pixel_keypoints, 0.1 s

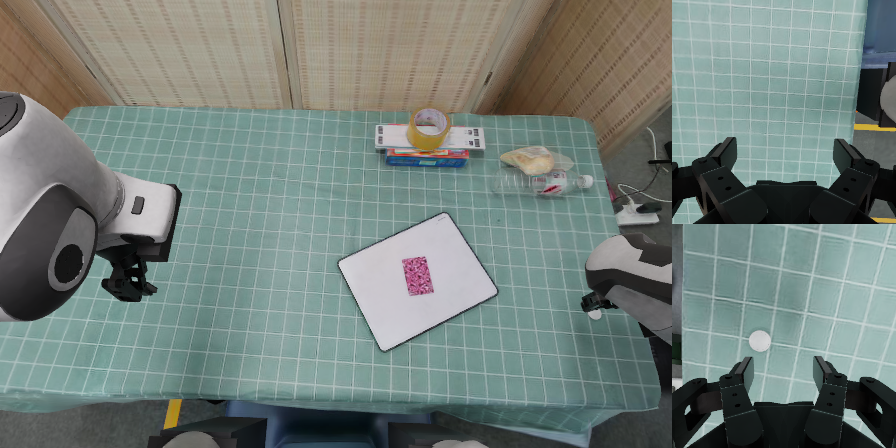R 532 159 776, 2 40 92, -99 11 -3, 54. L -272 54 590, -1 41 91, -3 91 -41, 85. Camera 863, 0 -39 -92

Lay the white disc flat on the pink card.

R813608551787624545753630543
